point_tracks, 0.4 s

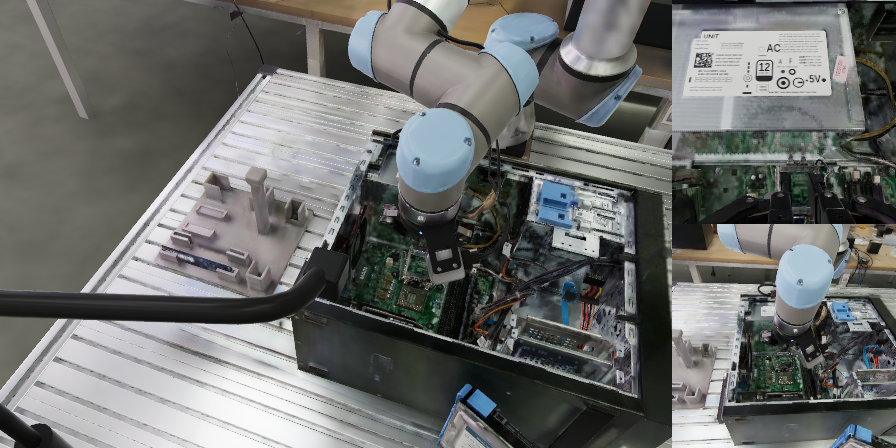R 138 27 807, 12 34 93, 95 24 -21, 17. Camera 721, 0 -65 -76
0: (427.6, 213.4, 0.695)
1: (412.8, 238.1, 0.811)
2: (436.3, 244.1, 0.803)

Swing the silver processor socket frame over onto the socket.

0: (427.8, 219.6, 0.713)
1: (401.5, 239.0, 0.833)
2: (447.7, 251.1, 0.817)
